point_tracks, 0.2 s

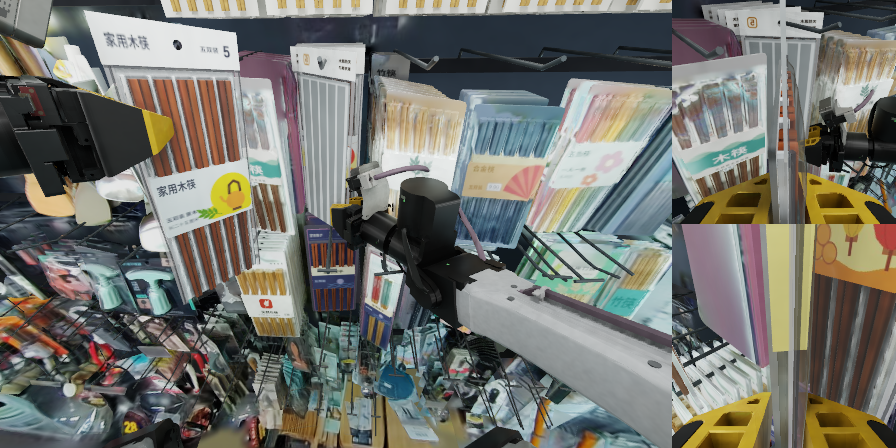R 8 -30 486, -63 -40 67, 78 -38 50, 12. L -166 -91 241, 65 -32 69, 76 38 -54, 9. Camera 1365, -1 -79 -61
0: (389.9, 235.2, 0.406)
1: (333.7, 210.7, 0.478)
2: (346.8, 204.7, 0.494)
10: (-69.1, 136.0, 0.158)
11: (161.5, 127.7, 0.233)
12: (149.4, 122.2, 0.249)

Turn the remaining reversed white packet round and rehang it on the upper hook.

0: (393.0, 233.9, 0.402)
1: (335.0, 209.4, 0.473)
2: (347.7, 203.3, 0.489)
10: (-69.2, 136.0, 0.158)
11: (159.5, 126.8, 0.235)
12: (151.1, 123.0, 0.246)
